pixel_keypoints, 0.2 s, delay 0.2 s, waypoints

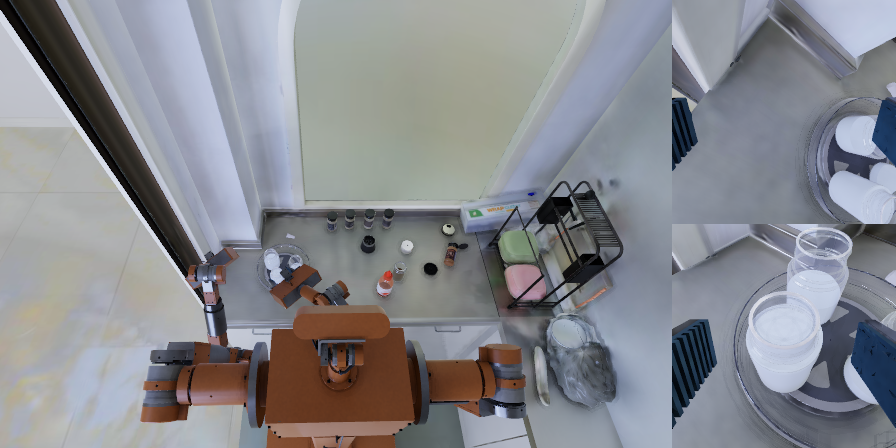R -203 190 1350, -57 -16 80, 73 -56 41, 68. L -400 142 1309, -3 2 100, 79 -61 3, 88. Camera 1332, 3 -57 -82

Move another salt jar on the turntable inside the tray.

R466592455438589457460563461 L378565500400546500376574500
